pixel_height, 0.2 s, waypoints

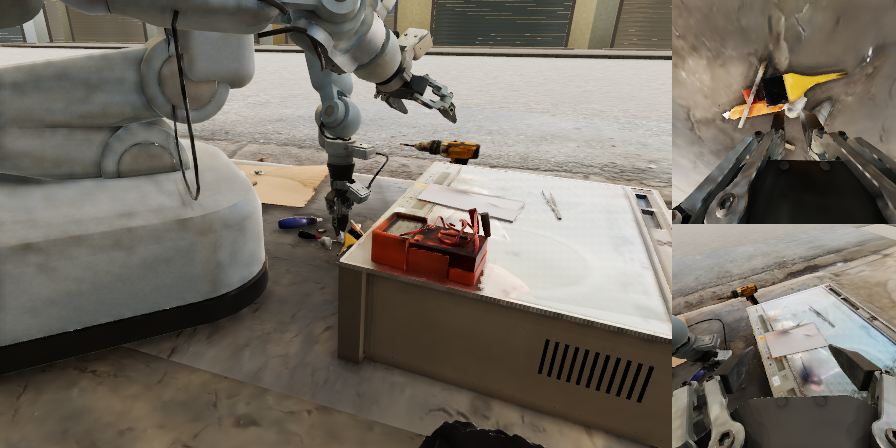R 163 141 790, 59 59 55, 67 2 -74, 101. L 11 485 1071, 0 100 0, -61 0 -79, 20. Camera 512, 0 40 92, 100 0 0

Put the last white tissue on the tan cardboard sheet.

L337209087500500500494
